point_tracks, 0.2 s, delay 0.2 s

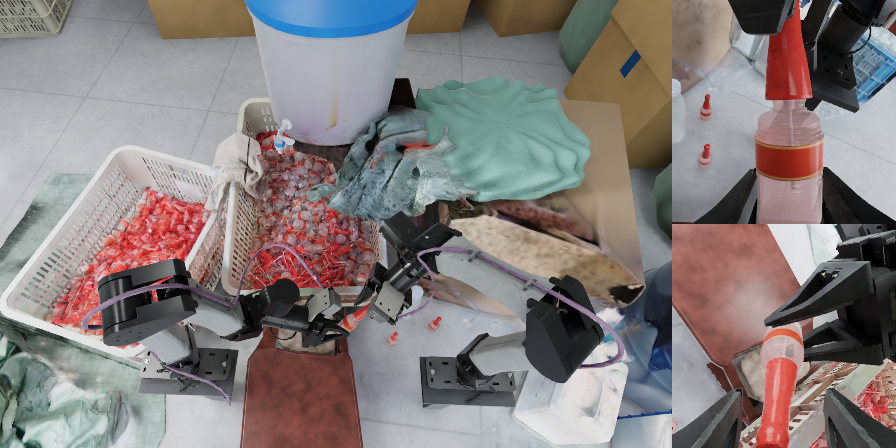R 68 182 851, -61 67 43, -77 -62 -13, 42. L 15 235 884, 91 27 32, 10 59 -80, 30. Camera 1324, 2 -50 -86
0: (404.6, 273.8, 0.800)
1: (377.7, 315.6, 0.855)
2: (356.3, 298.9, 0.847)
10: (292.6, 317.0, 0.846)
11: (343.7, 336.4, 0.864)
12: (341.2, 318.8, 0.904)

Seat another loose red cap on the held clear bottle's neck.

0: (404.6, 275.0, 0.801)
1: (374.4, 314.0, 0.856)
2: (358.8, 301.5, 0.850)
10: (292.6, 317.0, 0.846)
11: (342.9, 331.0, 0.876)
12: (341.9, 323.9, 0.892)
